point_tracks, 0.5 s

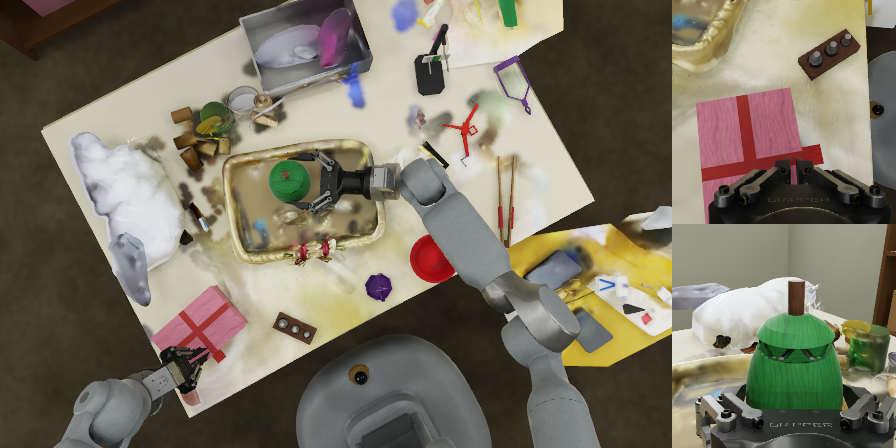R -105 -93 1200, -96 -5 27, 6 -100 6, 91. L -267 262 1148, 29 -12 95, 52 85 -5, 7. Camera 1263, 0 -6 -100
0: (340.8, 182.4, 1.167)
1: (285.3, 206.6, 1.196)
2: (288.8, 155.4, 1.203)
10: (173.1, 373.3, 1.035)
11: (209.7, 357.0, 1.148)
12: (203.0, 345.7, 1.149)

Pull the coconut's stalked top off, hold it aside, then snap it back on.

0: (336.8, 181.6, 1.151)
1: (281.1, 201.4, 1.181)
2: (284.1, 159.3, 1.187)
10: (173.5, 350.9, 1.018)
11: (216.0, 338.6, 1.129)
12: (201.0, 316.8, 1.131)
